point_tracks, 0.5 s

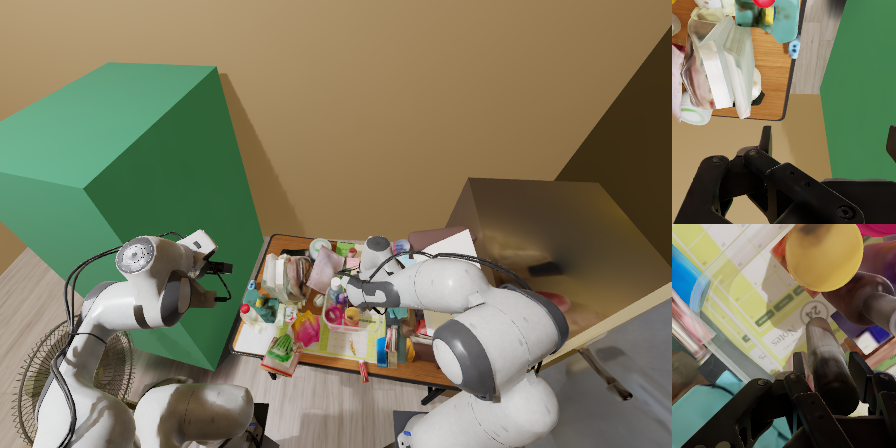R 117 281 1102, -2 66 75, -68 -56 47, 39. L -366 136 858, 0 23 97, -100 -3 0, 88. Camera 1123, 2 -66 -75
0: (370.0, 281.7, 1.012)
1: (372.3, 302.9, 1.089)
2: (361.2, 292.5, 1.116)
10: (193.6, 266.1, 0.741)
11: (194.8, 269.4, 0.858)
12: (230.9, 270.4, 0.858)

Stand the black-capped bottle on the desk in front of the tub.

0: (370.2, 280.8, 1.008)
1: (368.6, 298.9, 1.093)
2: (364.8, 295.3, 1.103)
10: (193.6, 266.1, 0.741)
11: (194.7, 269.4, 0.858)
12: (230.9, 270.4, 0.858)
